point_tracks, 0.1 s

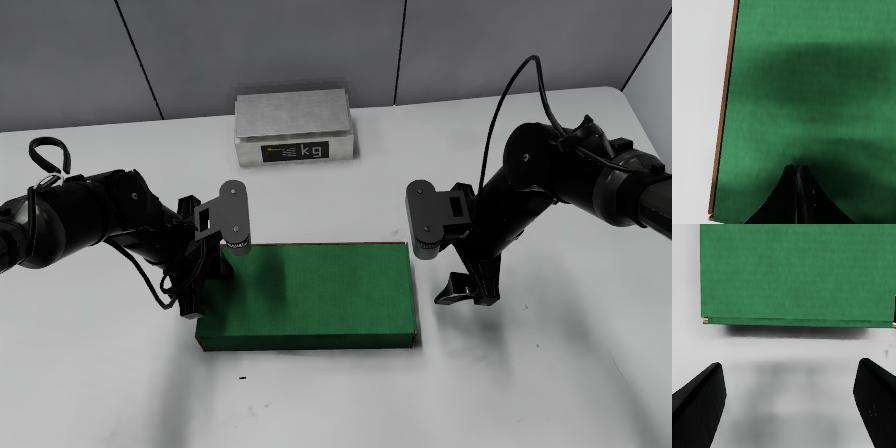R 124 56 648, -34 53 78, -7 -84 54, 66. L -141 61 685, 33 36 87, 13 90 -42, 0. Camera 677, 0 -55 -84
0: (497.6, 215.8, 0.555)
1: (446.9, 303.8, 0.624)
2: (434.5, 240.0, 0.671)
10: (165.8, 241.0, 0.580)
11: (224.0, 280.3, 0.681)
12: (223.2, 265.4, 0.689)

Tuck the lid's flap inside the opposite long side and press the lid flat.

0: (496.9, 215.8, 0.556)
1: (446.2, 303.8, 0.625)
2: (434.3, 240.0, 0.672)
10: (169.2, 246.8, 0.588)
11: (225.4, 285.9, 0.688)
12: (224.7, 271.2, 0.696)
